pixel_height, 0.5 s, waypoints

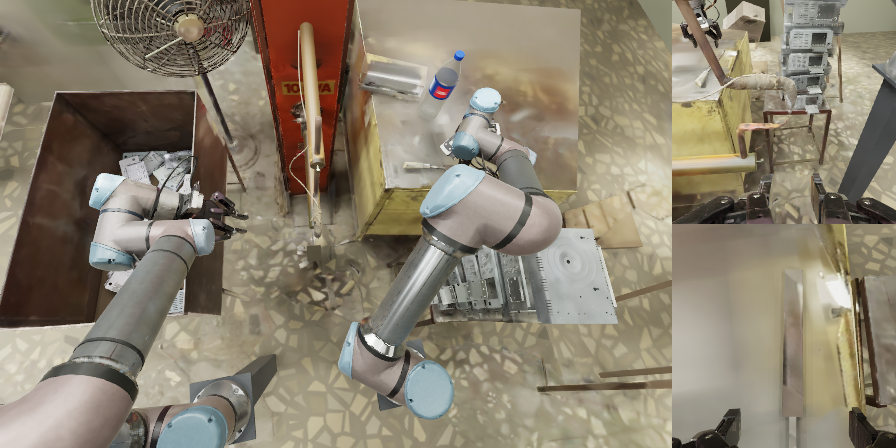R 540 957 587, 20 98 0, 0 0 -100, 86. L -189 796 248, 77 64 -1, -1 0 -100, 34. Camera 1050, 8 95 31, 100 -8 0

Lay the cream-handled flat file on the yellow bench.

done
